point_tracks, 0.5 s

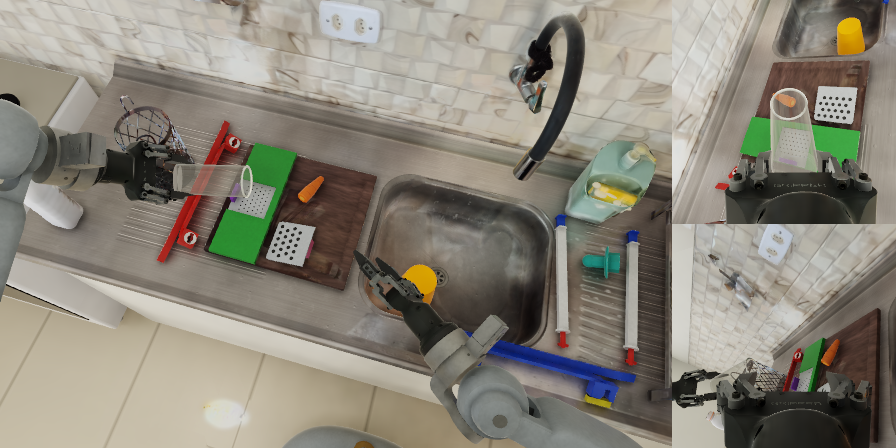R 56 56 766, -56 -67 49, 49 21 84, 84. L -256 -78 778, 51 5 86, 0 100 -6, 50. Camera 1025, 0 -41 -91
0: (412.9, 309.0, 0.708)
1: (354.4, 251.7, 0.723)
2: (380.4, 260.4, 0.810)
10: (127.9, 169.3, 0.675)
11: (190.1, 199.6, 0.776)
12: (190.7, 160.1, 0.780)

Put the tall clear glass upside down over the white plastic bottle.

0: (412.9, 309.0, 0.708)
1: (354.4, 251.7, 0.723)
2: (380.4, 260.4, 0.811)
10: (94.8, 153.6, 0.641)
11: (150.5, 179.4, 0.755)
12: (151.7, 162.8, 0.757)
